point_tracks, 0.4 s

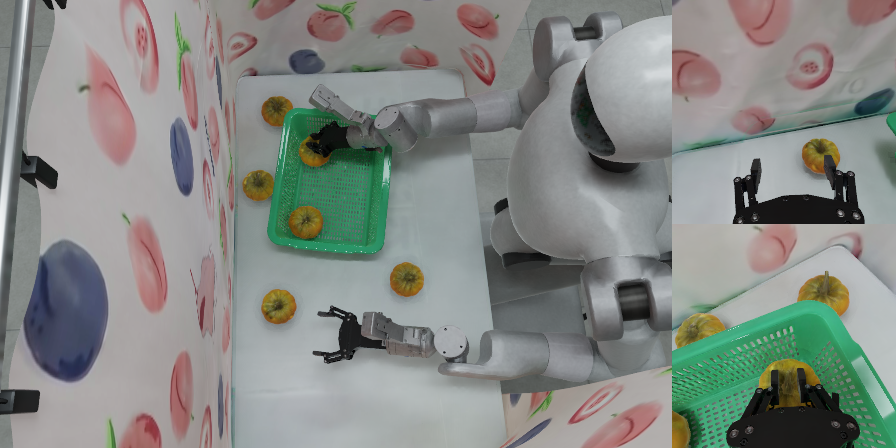R -52 -199 1330, -70 -3 71, 40 -84 37, 20. L -26 220 1112, -95 -1 30, 11 -94 32, 71. Camera 1294, 0 -30 -95
0: (350.2, 136.5, 1.244)
1: (310.7, 147.4, 1.323)
2: (317.7, 134.4, 1.337)
10: (381.4, 338.4, 1.075)
11: (325.6, 311.4, 1.126)
12: (320.1, 356.8, 1.098)

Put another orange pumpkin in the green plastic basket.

0: (328.1, 117.1, 1.198)
1: (288.5, 127.7, 1.280)
2: (304.1, 107.7, 1.299)
